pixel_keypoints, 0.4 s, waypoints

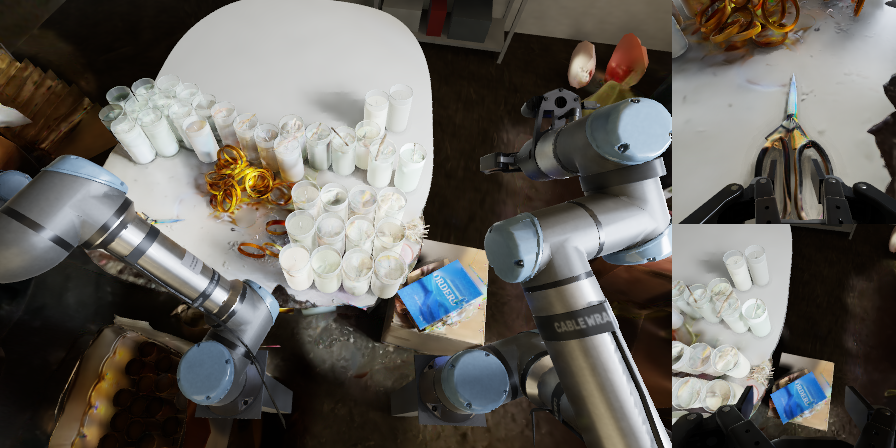R 346 -110 722, 2 -1 100, 100 3 -2, 88. L -672 -17 1121, 64 28 71, 16 86 -49, 37. Camera 1011, -2 -49 -87

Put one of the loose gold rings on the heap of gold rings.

L230460461275494461279467466
